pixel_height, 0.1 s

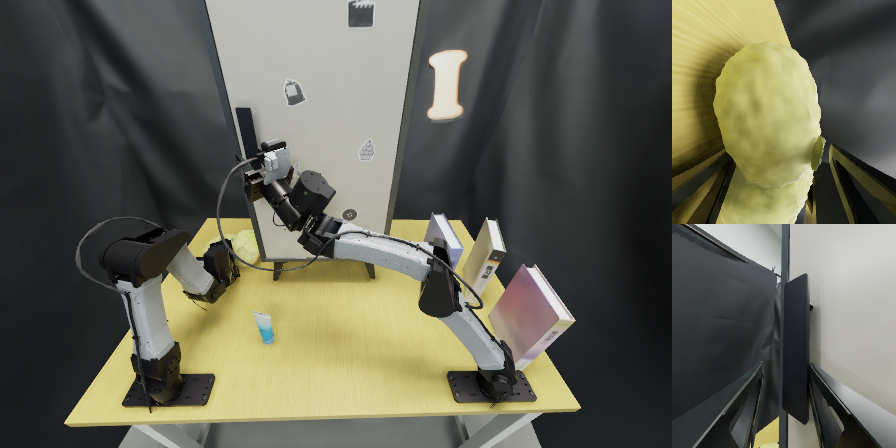R -187 226 531, -61 -47 64, 73 -3 68, 47. L -394 659 669, -26 28 92, -9 -96 27, 98. Camera 723, 0 61 79, 100 0 0

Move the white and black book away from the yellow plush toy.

R250155495499500502499 L228254054497500501499
